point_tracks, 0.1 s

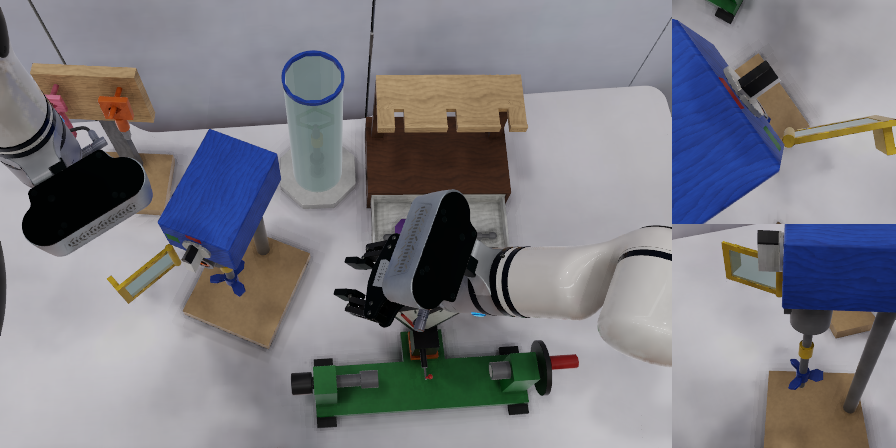R 19 57 756, -63 5 77, 32 -89 32, 29. L -244 -11 739, -1 33 94, -81 55 -20, 45. Camera 914, 0 -39 -92
0: (440.1, 280.2, 0.663)
1: (347.0, 300.7, 0.748)
2: (361.6, 257.7, 0.764)
10: (54.6, 165.9, 0.626)
11: (68.9, 231.0, 0.733)
12: (124.5, 196.3, 0.746)

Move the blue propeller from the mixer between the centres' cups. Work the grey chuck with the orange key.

0: (408.5, 290.4, 0.669)
1: (314.0, 301.2, 0.751)
2: (332.5, 258.5, 0.766)
10: (53.7, 151.1, 0.631)
11: (63.8, 209.0, 0.741)
12: (122.2, 178.0, 0.752)
